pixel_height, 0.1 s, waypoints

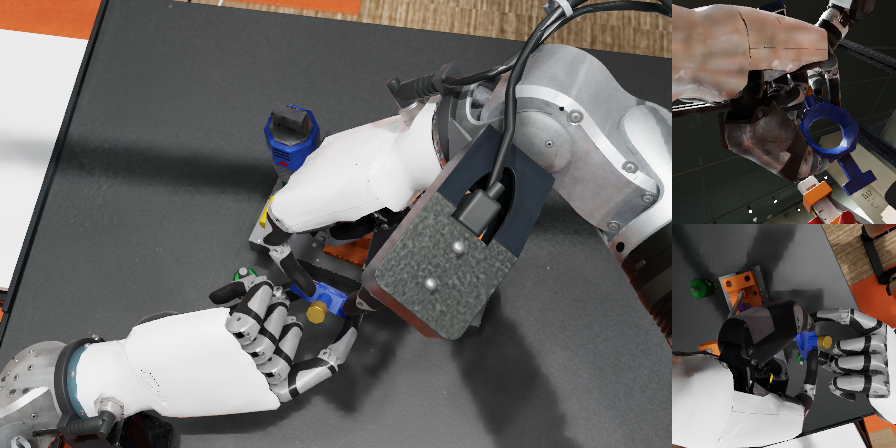R -4 522 178, -7 90 -42, -88 14 45, 24, tips 10 85 182, 0 124 182, -11 82 116, -28 85 117, -46 87 119. L -7 563 188, 76 18 62, -59 59 55, 51, tips 6 -67 187, -4 -137 182, -16 -84 118, -33 -83 117, -51 -87 118. Camera 765, 0 91 41, 100 0 0

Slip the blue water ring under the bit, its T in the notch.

R327276267499500502508t500501500i500499500 L327304203501499500449t500500500m500500500
